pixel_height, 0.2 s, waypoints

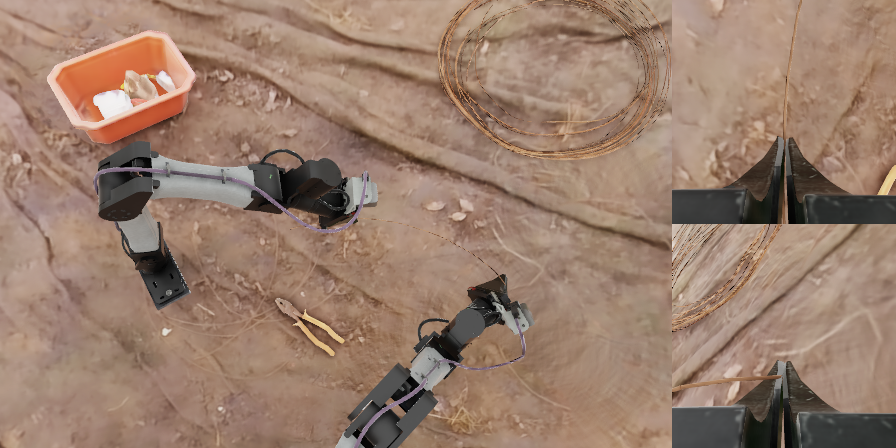R 368 1224 347, 75 4 66, 54 55 -64, 0. L 39 1136 458, 78 62 4, 4 0 -100, 2. Camera 1381, 0 93 36, 100 0 0

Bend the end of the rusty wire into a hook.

R499277156500497500500 L355219246500501499499
